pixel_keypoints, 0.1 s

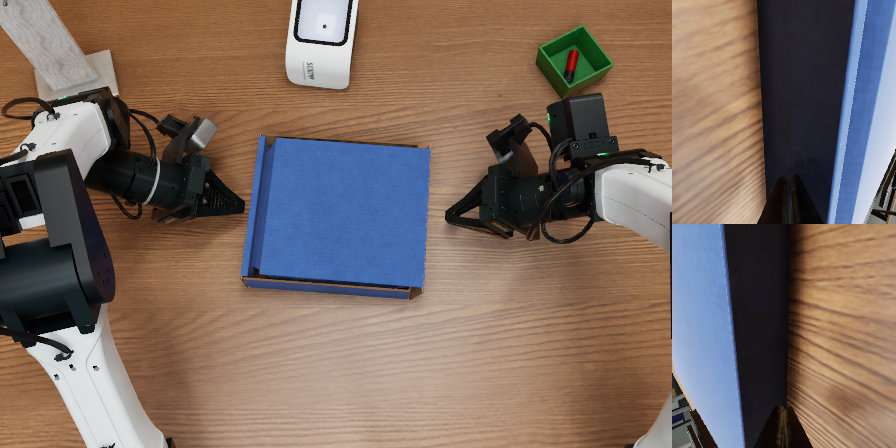R 148 -11 910, -76 16 63, 65 29 71, 0. L -129 -23 933, 81 24 53, 58 -22 -79, 0. Camera 905, -4 -32 -95

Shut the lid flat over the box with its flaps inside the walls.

R701463499608485500616492500 L315435499407471500400477500
